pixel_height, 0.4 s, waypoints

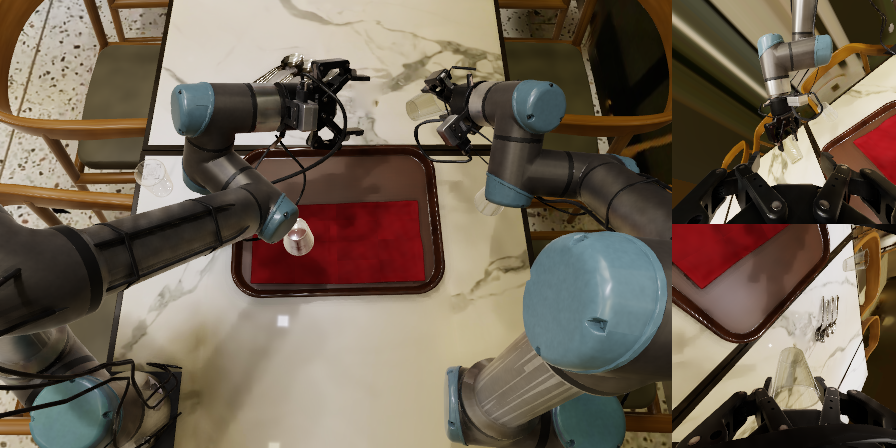R 206 827 576, -31 76 57, -62 -62 49, 65. L 50 708 486, 86 41 31, -9 71 -70, 87. Camera 978, 0 94 35, 100 0 0

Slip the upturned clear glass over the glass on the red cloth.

R415107231482515578460 L364105270500500500501
